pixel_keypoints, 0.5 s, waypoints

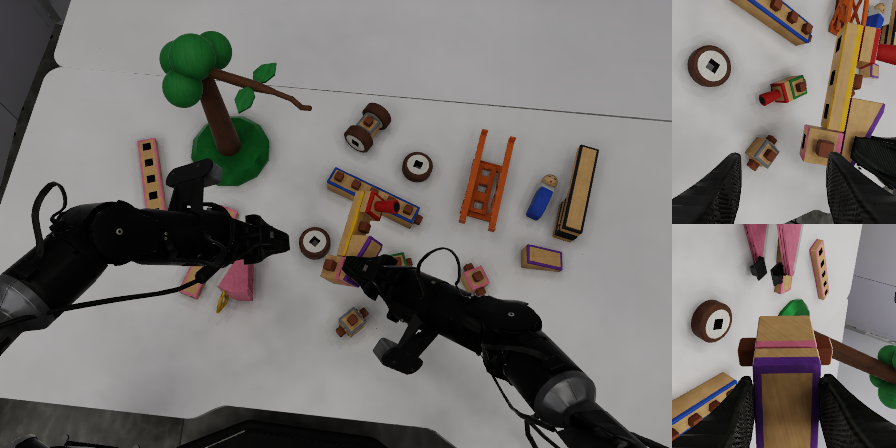R 33 62 712, -67 -26 69, -58 -40 -71, 31. L -88 25 683, 61 8 79, 79 -13 -60, 43. Camera 870, 0 -35 -94

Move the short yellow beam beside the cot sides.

R574618520507594506488593515 L385511538475523533441530529
